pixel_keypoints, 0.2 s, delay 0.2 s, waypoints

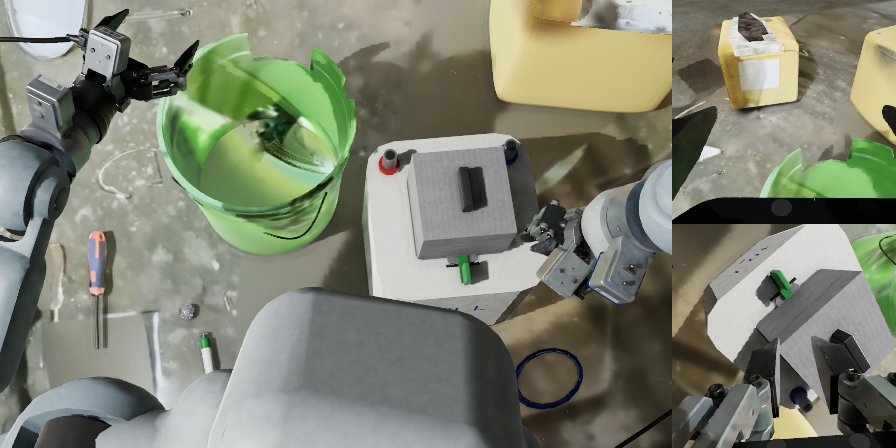R 246 24 1077, -32 13 94, -82 -53 -21, 23. L -219 -252 1070, 41 -72 56, 90 41 -14, 101. Camera 1450, 0 -32 -95

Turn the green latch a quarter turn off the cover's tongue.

R716519511690551510662540514
